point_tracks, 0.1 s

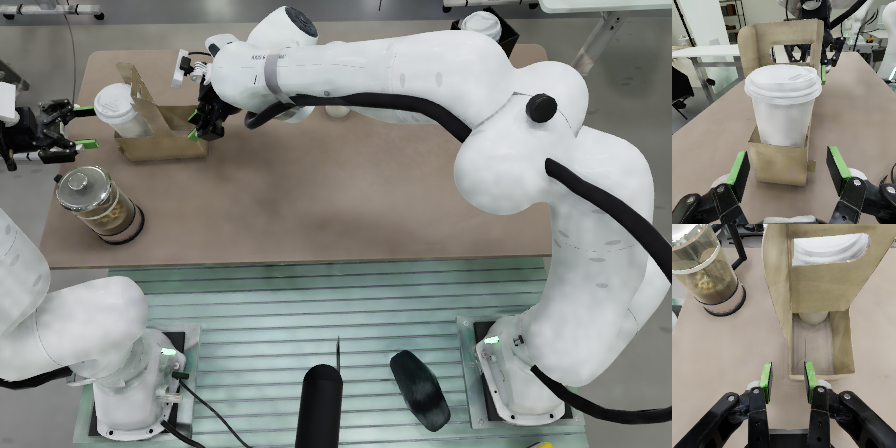R -295 -201 938, -70 38 60, -12 -90 42, 34. L -505 -204 943, 95 -17 28, 28 87 -40, 82. Camera 886, 1 -41 -91
0: (227.2, 96.7, 0.865)
1: (195.0, 138.7, 0.926)
2: (195.3, 117.6, 0.949)
10: (31.3, 133.8, 0.910)
11: (97.4, 146.8, 0.923)
12: (94.5, 108.5, 0.963)

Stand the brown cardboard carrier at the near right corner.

0: (220.3, 103.0, 0.880)
1: (189.0, 143.8, 0.941)
2: (189.5, 122.9, 0.964)
10: (31.3, 133.8, 0.910)
11: (97.4, 146.7, 0.922)
12: (94.5, 108.4, 0.963)
